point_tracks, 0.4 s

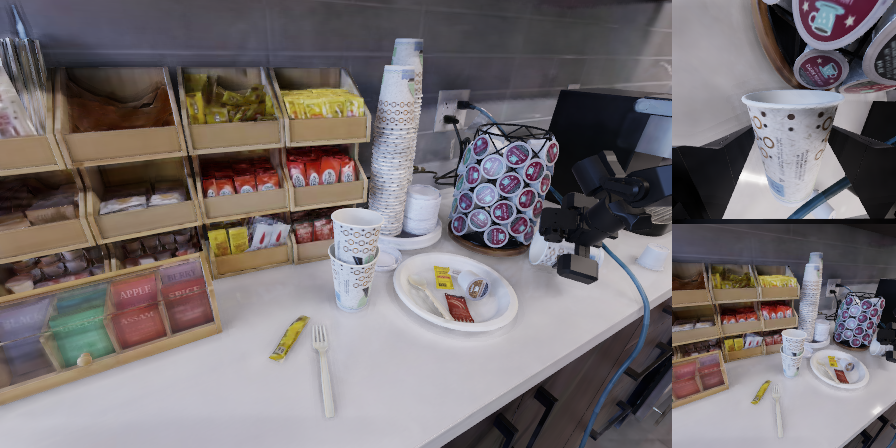R 485 56 706, 4 45 89, 35 -84 41, 77. Camera 417, 2 -88 -47
0: (596.3, 225.0, 0.599)
1: (557.7, 269.8, 0.686)
2: (560.5, 230.8, 0.726)

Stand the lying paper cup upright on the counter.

0: (597.2, 228.2, 0.587)
1: (557.9, 272.9, 0.675)
2: (561.1, 233.9, 0.714)
